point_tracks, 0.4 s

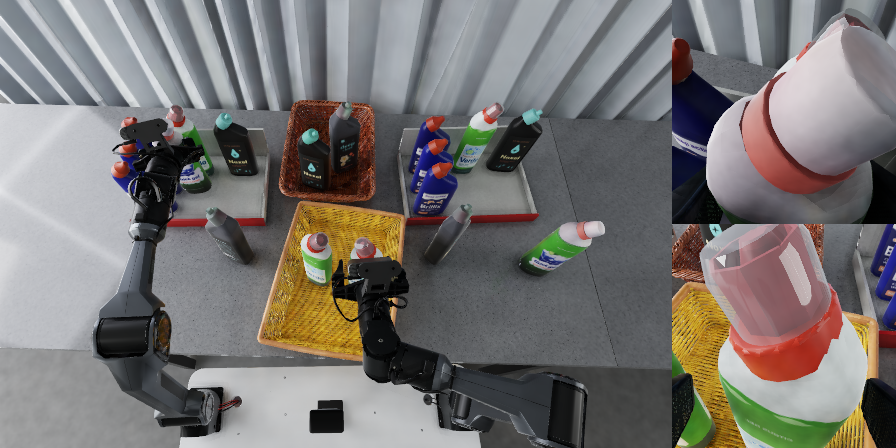R 60 83 781, -7 -55 83, 100 -6 4, 91. L -375 -179 872, -25 -52 82, 96 -27 12, 66. Camera 926, 1 -44 -90
0: (374.2, 307.3, 0.681)
1: (338.3, 266.4, 0.779)
2: (392.0, 262.7, 0.783)
10: (166.6, 166.5, 0.773)
11: (191.4, 141.5, 0.877)
12: (153.6, 150.6, 0.866)

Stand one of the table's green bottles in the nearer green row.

0: (374.3, 307.3, 0.681)
1: (338.2, 266.4, 0.778)
2: (392.2, 262.6, 0.783)
10: (171.0, 170.3, 0.791)
11: (187.0, 146.3, 0.891)
12: (167.5, 150.7, 0.886)
